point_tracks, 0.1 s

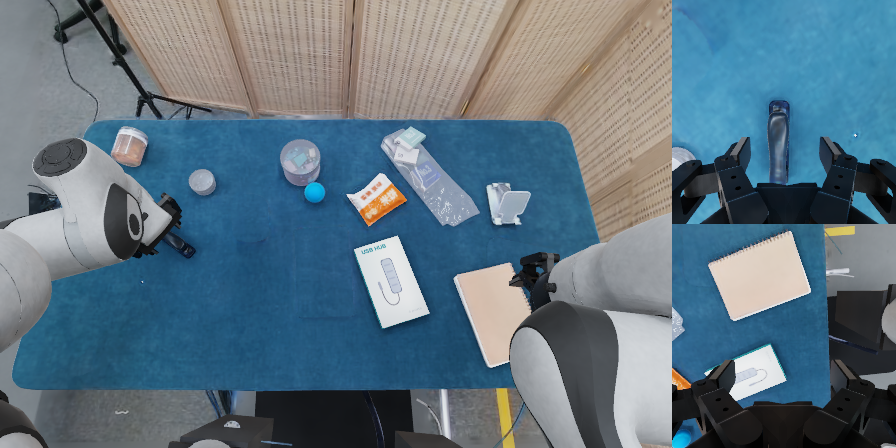R 278 136 564, -3 37 93, -10 92 -37, 85. L -371 27 800, -1 36 93, -56 77 -30, 62. Camera 871, 1 -36 -93
0: (567.1, 299.7, 0.452)
1: (516.3, 279.8, 0.583)
2: (522.1, 350.0, 0.544)
10: (136.5, 215.4, 0.688)
11: (150.3, 251.6, 0.788)
12: (176.9, 222.0, 0.812)

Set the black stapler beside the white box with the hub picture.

10: (138.8, 215.7, 0.696)
11: (153.6, 250.0, 0.797)
12: (177.3, 223.5, 0.820)
